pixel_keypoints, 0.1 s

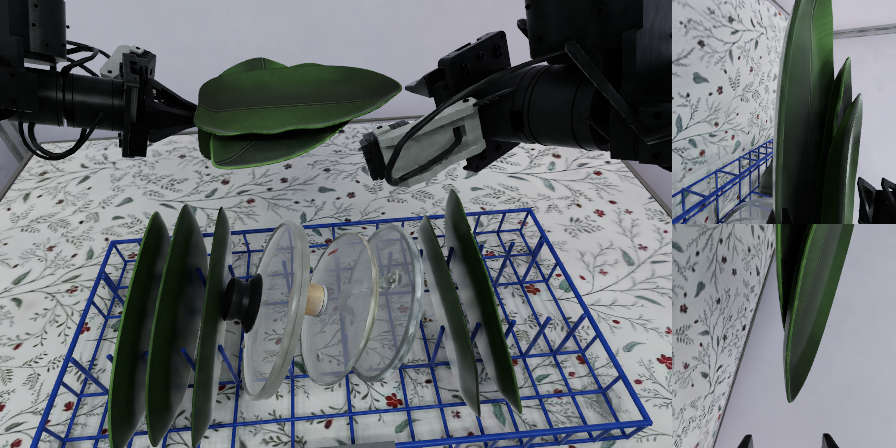R 88 -124 427, -48 -26 84, -35 -82 -45, 35. L -168 -135 520, 86 -1 50, 37 -67 -65, 2. Camera 486, -3 -68 -73

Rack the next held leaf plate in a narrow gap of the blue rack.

R677313507585354504570271499 L255320500368330503365348497
